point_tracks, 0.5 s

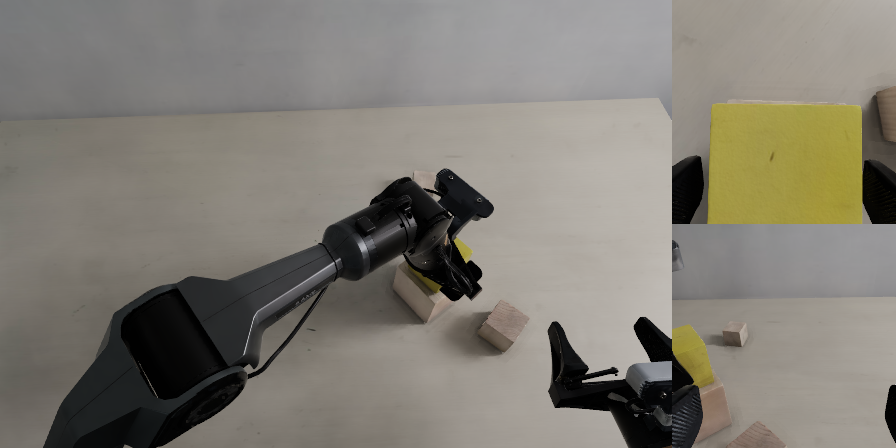R 300 122 541, -7 -69 72, 100 -5 5, 98. L 143 52 684, 30 27 91, 64 65 -40, 86. Camera 726, 0 -53 -85
0: (660.2, 438.8, 0.454)
1: (550.3, 334.8, 0.538)
2: (650.7, 328.4, 0.544)
10: (425.2, 239.4, 0.575)
11: (463.5, 285.9, 0.663)
12: (409.6, 235.5, 0.706)

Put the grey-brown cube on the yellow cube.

0: (644.1, 368.2, 0.468)
1: (537.0, 336.2, 0.585)
2: (611.0, 302.1, 0.584)
10: (363.0, 219.4, 0.469)
11: (428.5, 264.5, 0.558)
12: (364.9, 209.8, 0.599)
